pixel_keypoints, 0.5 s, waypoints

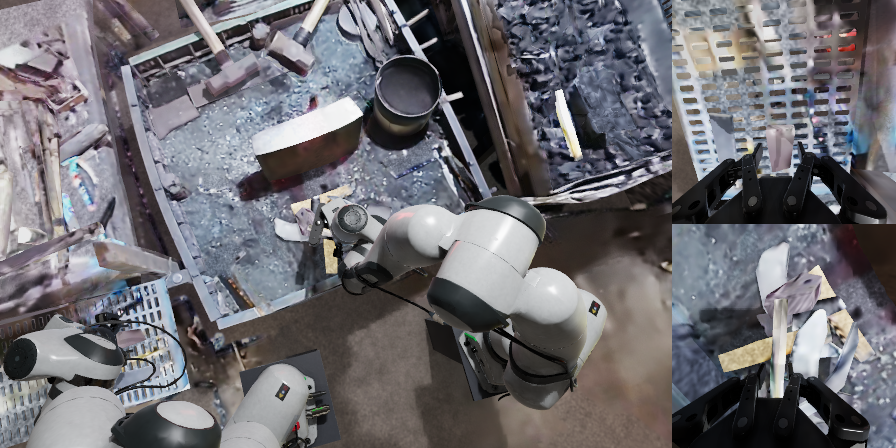R 15 46 1259, -7 17 98, 25 -95 18, 40. L -539 296 1029, 0 19 98, -26 -95 18, 61. Camera 1304, 0 -18 -98

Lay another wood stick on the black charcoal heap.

R508513501502535501507507501 L265679500289650499293693500
